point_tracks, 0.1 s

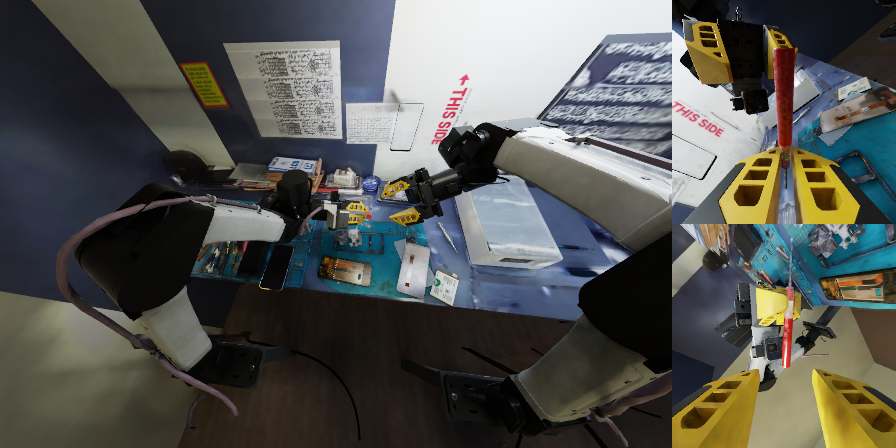R 122 -41 419, -88 34 32, 40 90 15, 46. L 71 -29 488, 100 8 0, -7 98 17, 7. Camera 554, -5 -53 -85
0: (448.8, 183.7, 0.381)
1: (385.6, 192.0, 0.414)
2: (396.1, 219.0, 0.424)
10: (317.3, 209.5, 0.489)
11: (362.9, 218.1, 0.491)
12: (363.9, 207.8, 0.486)

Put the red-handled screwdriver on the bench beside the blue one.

0: (447.4, 184.5, 0.385)
1: (384.9, 192.7, 0.419)
2: (395.7, 219.8, 0.428)
10: (317.0, 208.3, 0.484)
11: (363.1, 215.6, 0.485)
12: (363.9, 207.9, 0.481)
